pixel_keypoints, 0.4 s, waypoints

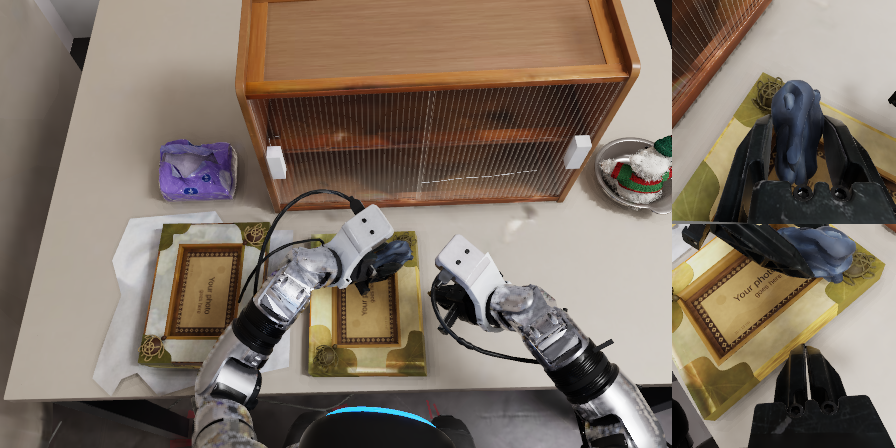R 143 103 836, -53 -2 85, 58 -74 35, 0. L 81 49 864, 75 -7 66, 46 77 -44, 35. Camera 860, -6 -45 -89

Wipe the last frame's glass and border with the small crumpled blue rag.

R670620502602613502609597502 L476622469538596488530580469
